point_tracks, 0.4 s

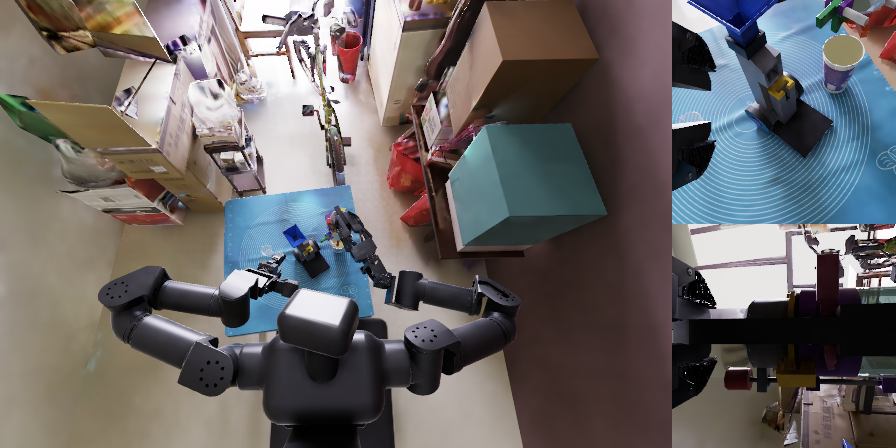R 24 -23 972, -50 -82 28, -87 47 -17, 16. L -210 156 1065, 15 -8 99, -27 96 12, 28. Camera 1341, -1 -35 -94
0: (360.9, 246.7, 0.939)
1: (347.3, 215.0, 0.975)
2: (338.3, 219.8, 0.969)
10: (268.2, 273.1, 0.947)
11: (278.9, 271.0, 1.068)
12: (282.1, 259.2, 1.062)

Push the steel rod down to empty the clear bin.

0: (361.1, 246.9, 0.940)
1: (345.5, 216.4, 0.975)
2: (340.5, 219.0, 0.972)
10: (271.1, 268.0, 0.912)
11: (281.4, 265.3, 1.033)
12: (286.6, 256.2, 1.027)
